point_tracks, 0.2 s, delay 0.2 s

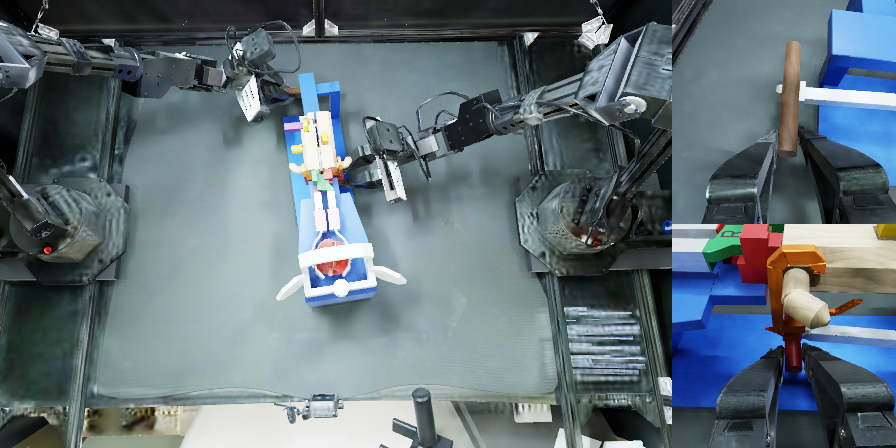R 7 -83 793, -90 29 33, -22 -95 24, 12. L -94 -262 860, 77 -4 64, 30 91 -30, 14. Camera 812, 1 -25 -97
0: (401.1, 156.6, 0.753)
1: (341.6, 186.9, 0.789)
2: (337.8, 171.0, 0.797)
10: (234.2, 83.1, 0.783)
11: (291.5, 100.3, 0.855)
12: (287.1, 86.5, 0.865)

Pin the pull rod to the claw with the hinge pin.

0: (399.7, 158.1, 0.760)
1: (339.5, 184.8, 0.795)
2: (337.2, 174.9, 0.800)
10: (233.0, 83.7, 0.786)
11: (289.3, 98.3, 0.860)
12: (286.7, 90.2, 0.866)
